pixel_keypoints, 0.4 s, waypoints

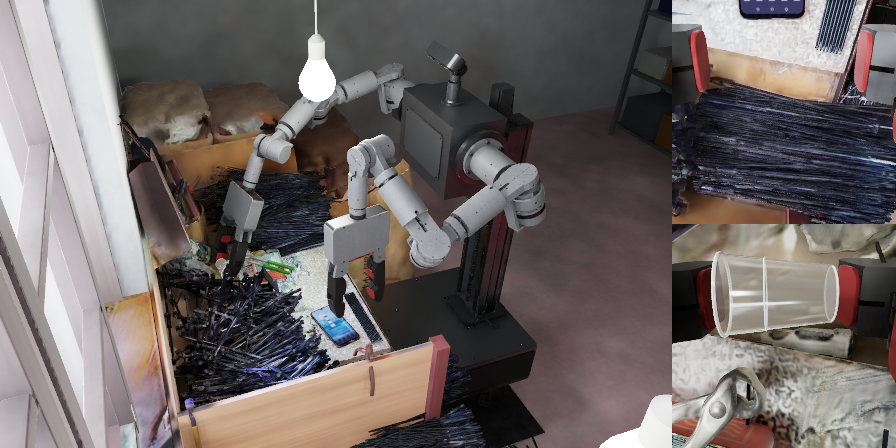R -384 146 2031, -32 91 27, -52 -41 75, 74. L 57 220 1664, 1 84 54, 88 -27 40, 106. Camera 1288, 0 -83 -56

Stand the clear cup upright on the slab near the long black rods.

R400484477394541479386524476 L520566500
